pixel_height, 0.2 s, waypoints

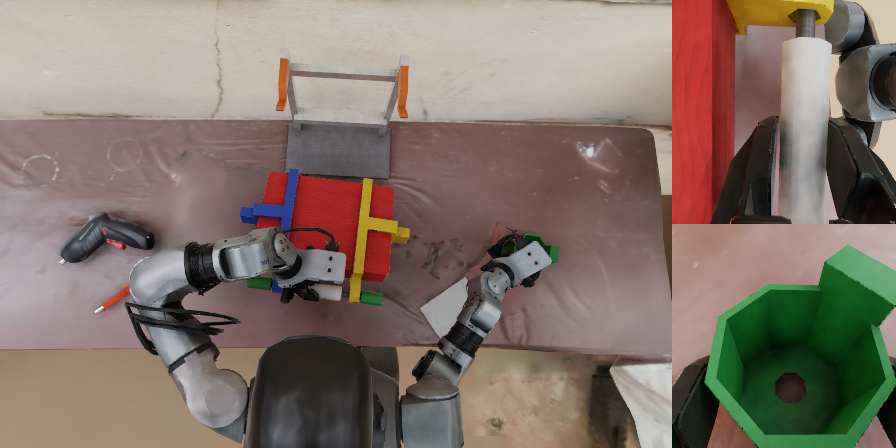R 424 823 86, 73 49 47, 54 -2 -84, 71. L -21 717 3, 41 83 -38, -12 -36 -92, 24. Camera 860, 2 98 17, 100 -2 0

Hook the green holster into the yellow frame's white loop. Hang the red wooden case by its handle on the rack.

R525252036499499500459 L318283175503499498476
